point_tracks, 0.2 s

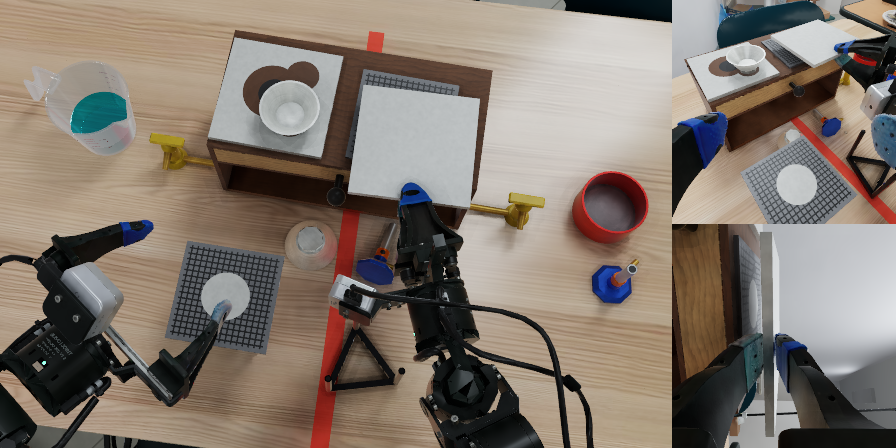R 72 -32 785, -20 -92 33, -1 -33 -94, 6. L -130 37 687, 68 -58 44, 71 67 -22, 94. Camera 899, 0 -31 -95
0: (439.4, 308.6, 0.746)
1: (408.4, 196.6, 0.797)
2: (410.5, 186.8, 0.773)
10: (69.3, 358.1, 0.635)
11: (230.0, 312.1, 0.675)
12: (141.6, 222.4, 0.700)

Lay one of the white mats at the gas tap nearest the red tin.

0: (441.6, 308.3, 0.746)
1: (412.6, 193.9, 0.793)
2: (414.5, 186.6, 0.774)
